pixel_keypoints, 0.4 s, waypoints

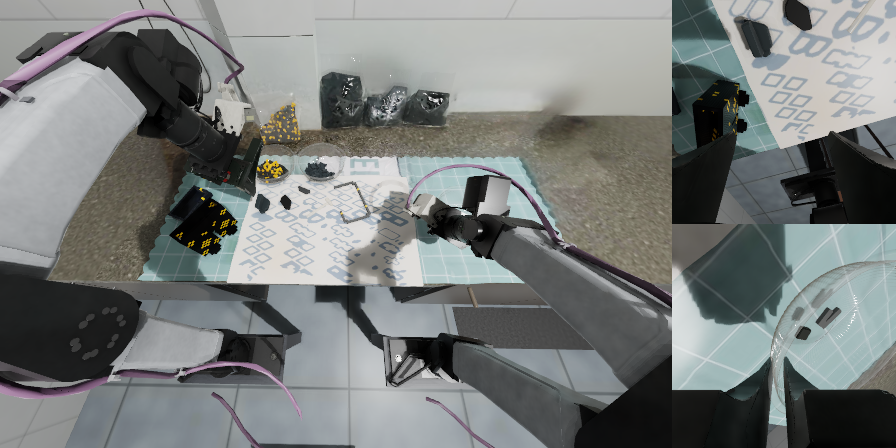R 322 21 550, 15 -5 99, 50 -86 -12, 9. L -223 -90 445, 13 16 98, 93 31 -18, 86. Camera 561, -1 -45 -89

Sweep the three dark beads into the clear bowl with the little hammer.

R637523517611521513615512516 L355401500422451499380429501
